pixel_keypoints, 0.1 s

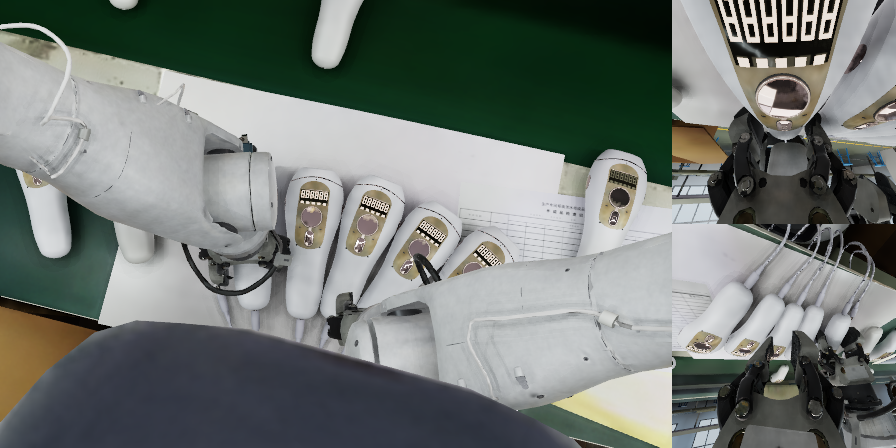R 31 108 869, -13 -1 99, -99 7 -13, 24. L -107 51 944, 1 32 95, 100 -6 1, 55. Camera 974, 0 -16 -99

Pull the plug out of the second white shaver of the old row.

R505654505511632504478638506 L404485495442534493395543493
